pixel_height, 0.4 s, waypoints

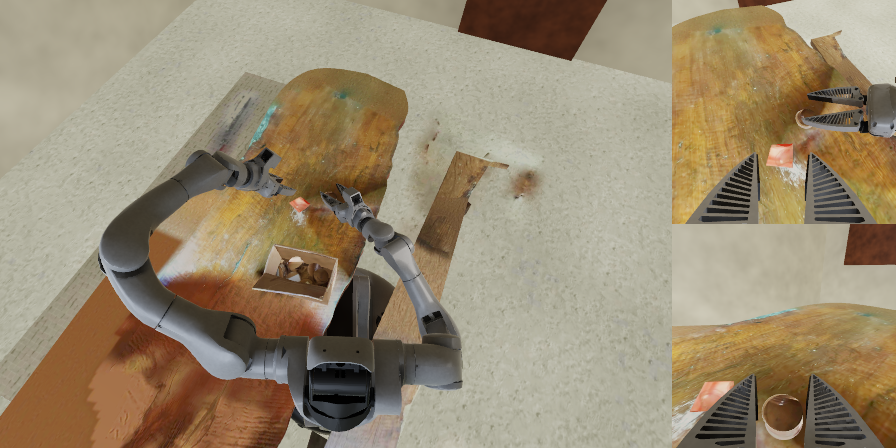R -11 1192 856, -49 36 79, 85 0 52, 59. L -159 1073 790, 39 81 44, 72 3 -69, 56. Camera 1259, 1 86 51, 100 -1 0

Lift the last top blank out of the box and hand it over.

R331191070500500500502 L309208214494528514501
